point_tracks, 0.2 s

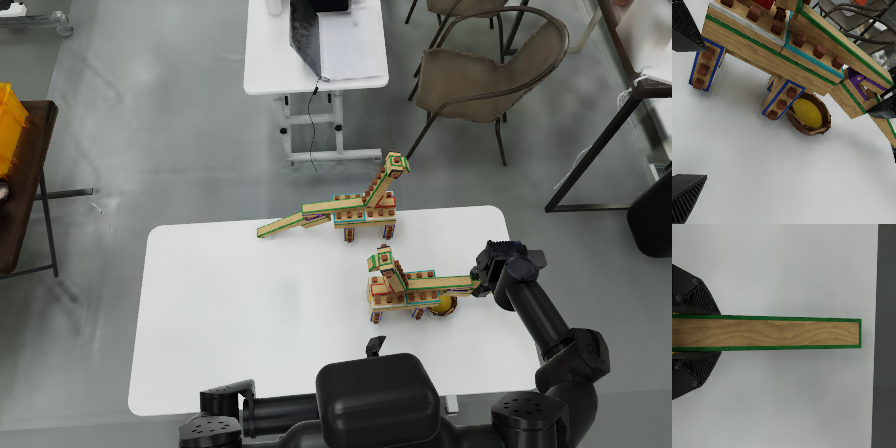R 408 183 1430, -6 46 89, 9 89 -45, 31. L 153 349 1339, 34 -33 88, 46 88 15, 102. Camera 1464, -1 -45 -89
0: (489.2, 271.2, 1.323)
1: (473.4, 278.2, 1.441)
2: (477.2, 294.8, 1.418)
10: (380.3, 377.5, 1.234)
11: (401.5, 369.6, 1.348)
12: (381.9, 332.4, 1.331)

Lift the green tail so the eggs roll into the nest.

0: (487.5, 270.3, 1.316)
1: (476.4, 282.0, 1.427)
2: (477.9, 288.5, 1.418)
10: (380.2, 377.5, 1.234)
11: (401.4, 369.5, 1.348)
12: (381.8, 332.5, 1.331)
